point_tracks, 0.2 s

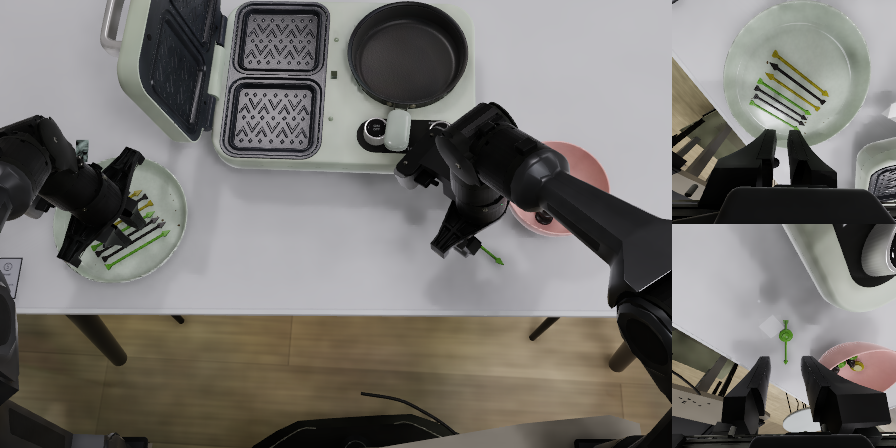R 174 5 840, 18 37 91, 66 -73 17, 37. L -266 7 855, 19 36 91, 44 -86 26, 11. Camera 857, -4 -34 -94
0: (477.1, 188.0, 0.731)
1: (461.4, 245.1, 0.835)
2: (489.7, 211.8, 0.845)
10: (76.1, 191.0, 0.746)
11: (133.2, 219.1, 0.859)
12: (120.5, 240.4, 0.851)

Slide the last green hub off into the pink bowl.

0: (475.1, 188.4, 0.732)
1: (460.7, 245.8, 0.836)
2: (487.6, 210.5, 0.847)
10: (75.8, 190.2, 0.745)
11: (132.7, 218.3, 0.859)
12: (120.4, 238.9, 0.851)
